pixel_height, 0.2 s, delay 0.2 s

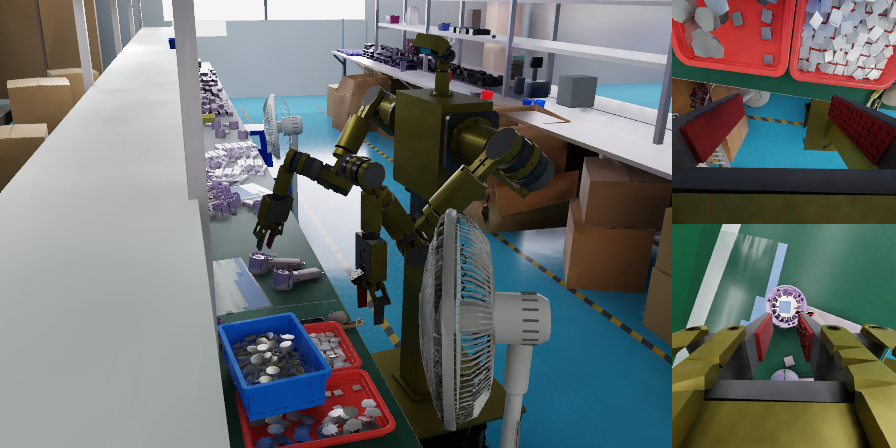R -237 781 1943, -29 92 28, 79 7 61, 28. L 82 723 1344, 1 100 -2, -36 2 93, 83. Camera 891, 0 34 94, 100 0 0

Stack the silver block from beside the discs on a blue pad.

R270259072486481476501 L370315169
